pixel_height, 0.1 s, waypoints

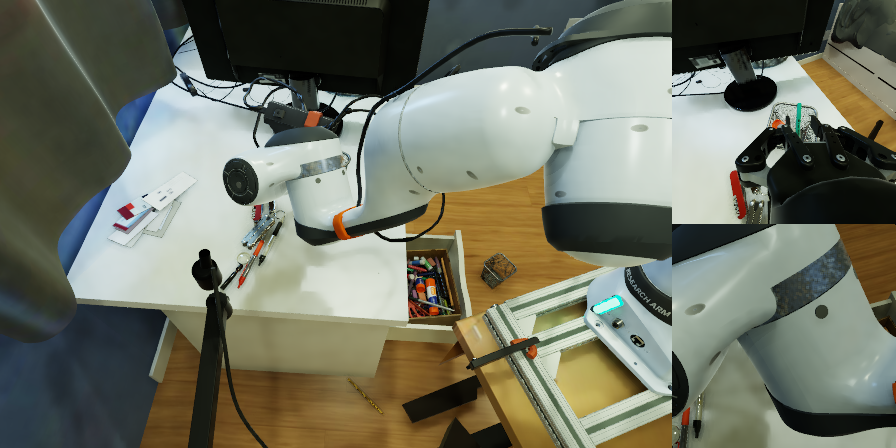R -26 662 635, 33 60 73, 91 1 -42, 42. Camera 800, 0 83 57, 100 0 0

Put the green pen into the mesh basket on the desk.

R320152186500499499539
